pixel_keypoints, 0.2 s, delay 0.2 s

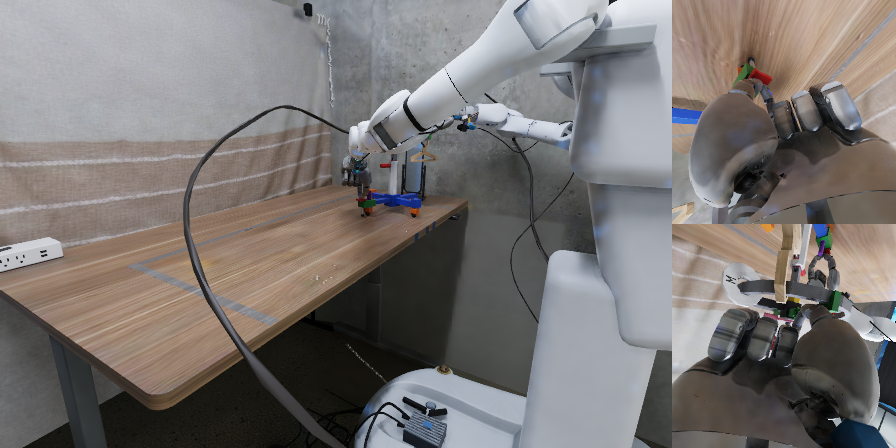R 300 -328 1316, -65 76 7, 71 63 -30, 0, tips -41 -157 227, -41 -161 226, -20 -142 134, 1 -143 131, 21 -149 123. L 94 -94 1310, 0 96 27, -47 -24 85, 0, tips -57 161 212, -58 167 214, -32 149 122, -11 151 120, 9 157 112. Camera 329, 0 -96 -27

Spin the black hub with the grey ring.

R605323487581360490585366491t500500500 L527410500525460500528462500t500499500i500500500
